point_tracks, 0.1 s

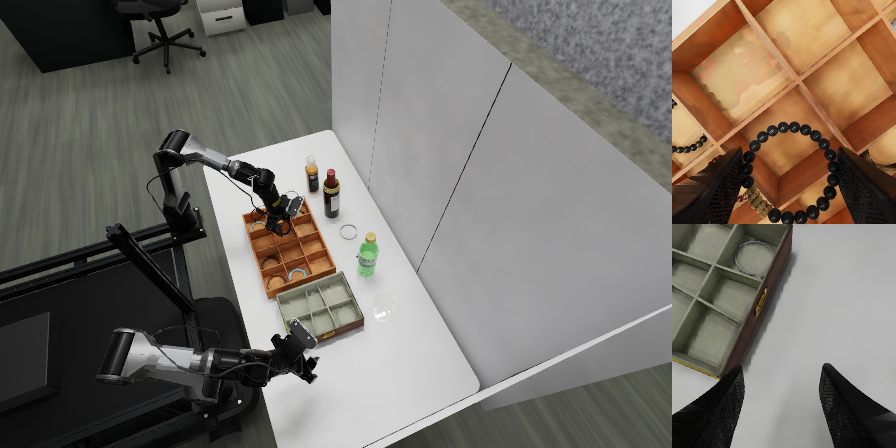R -74 333 922, 40 17 90, 71 57 -42, 50. L -183 4 1234, 13 59 79, -28 79 -55, 62. Camera 1133, 0 -55 -83
0: (282.7, 361.1, 0.814)
1: (298.4, 343.2, 0.937)
2: (316.6, 362.8, 0.908)
10: (273.7, 203.1, 1.139)
11: (278.7, 234.8, 1.212)
12: (287.2, 216.1, 1.257)

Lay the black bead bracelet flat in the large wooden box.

0: (272.6, 373.0, 0.791)
1: (291.9, 351.2, 0.913)
2: (309.2, 373.2, 0.884)
10: (273.5, 204.1, 1.142)
11: (278.7, 234.9, 1.217)
12: (286.7, 217.3, 1.258)
